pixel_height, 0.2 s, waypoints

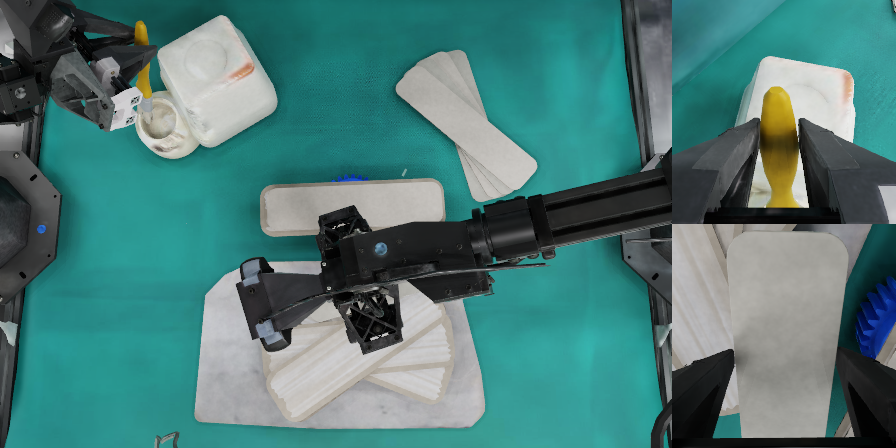R 27 708 70, 2 100 1, -32 0 95, 55. L -216 602 325, 62 55 57, 67 1 -74, 19. Camera 811, 0 98 20, 100 0 0

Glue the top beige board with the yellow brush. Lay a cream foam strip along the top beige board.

R333349094499474501496 L144046202498500502497
